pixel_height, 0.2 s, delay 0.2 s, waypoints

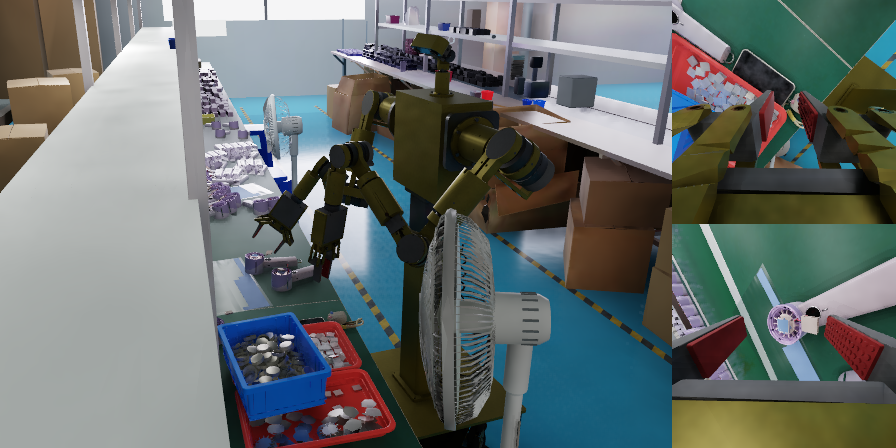R -241 795 1981, -55 82 12, 81 57 -17, 81. L -40 731 1598, -14 99 8, 64 3 77, 27. Camera 891, 0 34 94, 100 0 0

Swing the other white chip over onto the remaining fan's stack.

R264246090501500499502 L322274159500500500501
